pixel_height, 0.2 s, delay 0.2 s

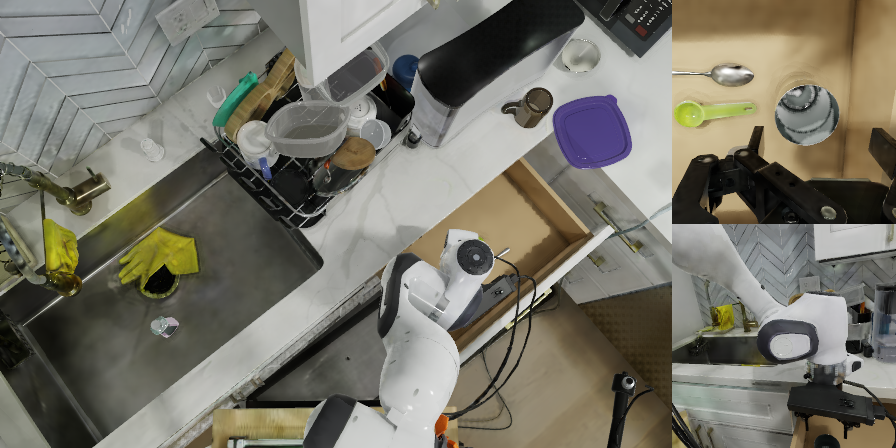R 247 1463 175, 0 100 -1, -82 0 -58, 87. Camera 1642, 0 98 21, 100 0 0

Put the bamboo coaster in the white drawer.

R443283176500500500499
